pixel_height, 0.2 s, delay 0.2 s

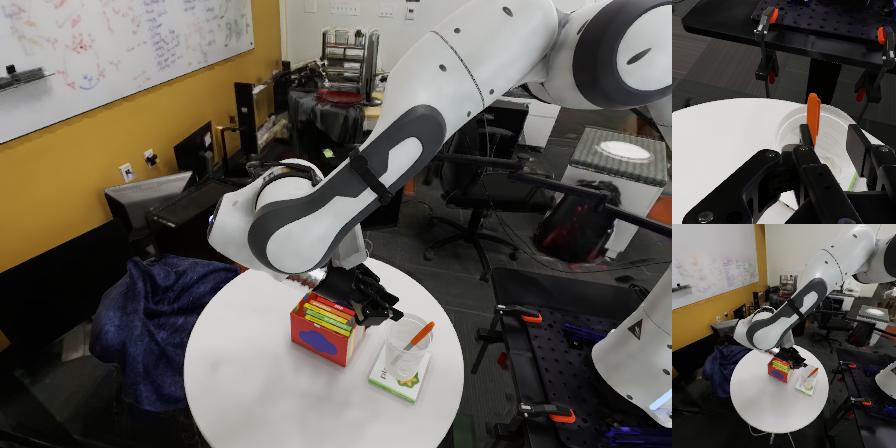R 123 483 438, 82 57 6, 7 0 -100, 31. Camera 668, 2 57 82, 100 -4 0

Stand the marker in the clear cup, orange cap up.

R393307187499500500499
